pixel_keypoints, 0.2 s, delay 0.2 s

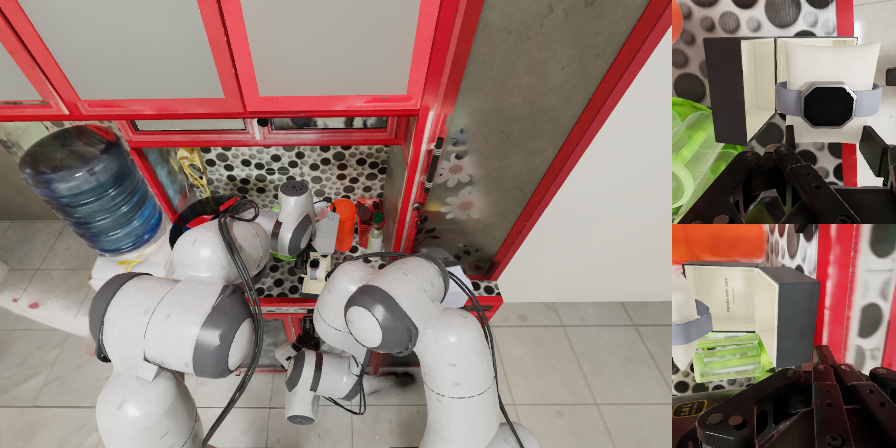R -82 287 1126, 1 -54 84, 1 84 54, 0. L -96 129 1097, 1 63 78, -14 77 -62, 54. Camera 1075, -1 -63 -78

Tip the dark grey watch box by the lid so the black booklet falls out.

R472678499475627497475636501 L467537527469576536472562513
